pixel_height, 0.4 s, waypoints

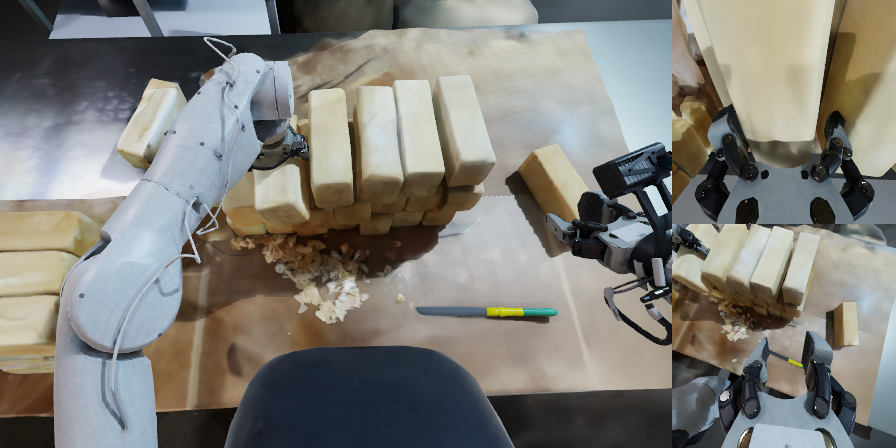R 320 478 220, -29 63 72, 92 -1 38, 48. L -117 656 426, -2 98 20, 100 0 9, 106. Camera 922, 0 92 39, 100 0 0

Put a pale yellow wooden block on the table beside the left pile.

R567214444500500500499 L278157271501500500495
